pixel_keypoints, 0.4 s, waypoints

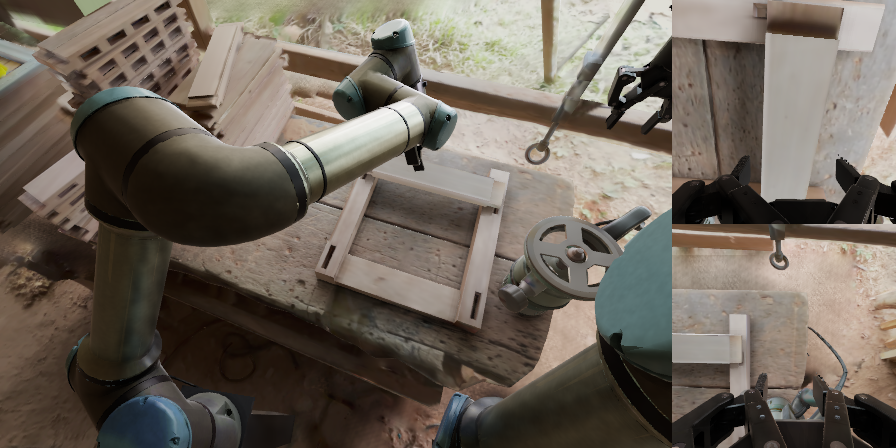R 522 -178 573, 7 52 85, 92 29 -25, 50. L 222 -172 822, 39 57 73, 31 -82 47, 87. Camera 763, -7 -51 -86

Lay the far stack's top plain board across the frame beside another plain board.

R848256500771346499812357501 L532266369543306406555355388
